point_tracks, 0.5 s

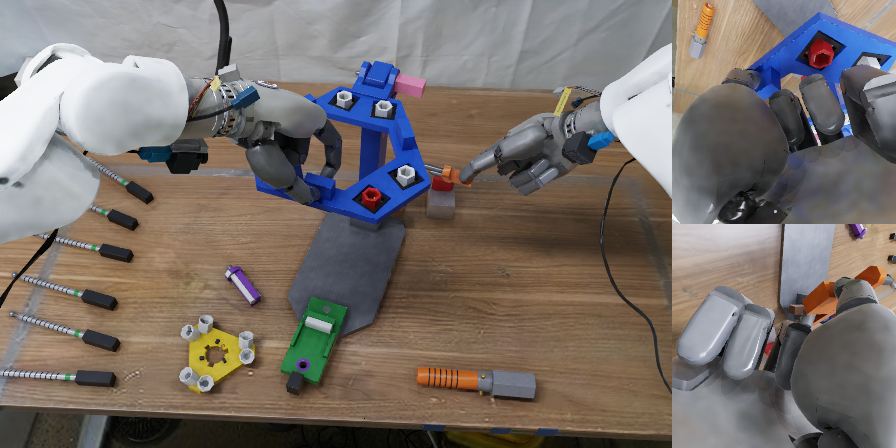R 184 -66 857, -81 54 22, -27 -2 -96, 29, tips -30 -147 234, -28 -187 237, -7 -141 131, 15 -145 126, 32 -144 124. L -18 -41 694, 23 67 71, 34 -74 59, 12, tips -44 150 234, -45 170 235, -18 134 146, 1 139 144, 16 150 121. Camera 853, 1 -61 -79
0: (542.9, 128.1, 0.831)
1: (468.2, 178.6, 0.881)
2: (466.1, 175.3, 0.833)
3: (-0.030, -0.147, 0.234)
4: (-0.028, -0.187, 0.237)
5: (-0.007, -0.141, 0.131)
6: (0.015, -0.145, 0.126)
7: (0.032, -0.144, 0.124)
10: (291.3, 102.7, 0.609)
11: (325.6, 178.2, 0.703)
12: (315.5, 198.1, 0.684)
13: (-0.044, 0.150, 0.234)
14: (-0.045, 0.170, 0.235)
15: (-0.018, 0.134, 0.146)
16: (0.001, 0.139, 0.144)
17: (0.016, 0.150, 0.121)

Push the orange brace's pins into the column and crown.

0: (511.4, 81.9, 0.840)
1: (438.7, 133.9, 0.858)
2: (438.6, 129.7, 0.838)
4: (-0.028, -0.186, 0.236)
10: (291.3, 102.7, 0.609)
11: (323.8, 182.0, 0.700)
12: (317.5, 194.3, 0.688)
